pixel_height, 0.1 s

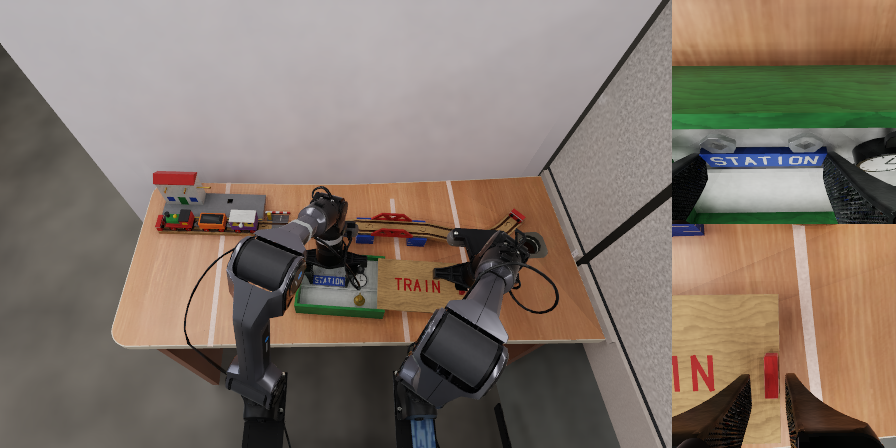R 284 832 337, 1 99 17, 100 0 -7, 22. L -13 892 373, -2 96 -27, 100 0 -7, 75. Camera 921, 0 86 50, 100 0 0

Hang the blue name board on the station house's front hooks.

R465283089500500500501 L329278033502500500496
